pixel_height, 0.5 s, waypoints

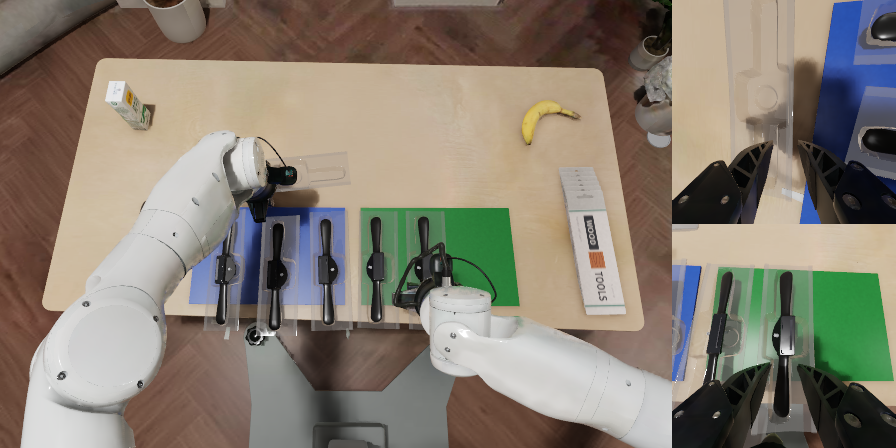R 161 797 113, 4 93 35, 100 -4 -1, 32. L -157 821 327, 6 97 22, 10 22 -97, 28. Camera 854, -1 96 29, 100 1 0

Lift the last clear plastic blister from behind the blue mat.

R430291066500500500532 L266189033500500500484
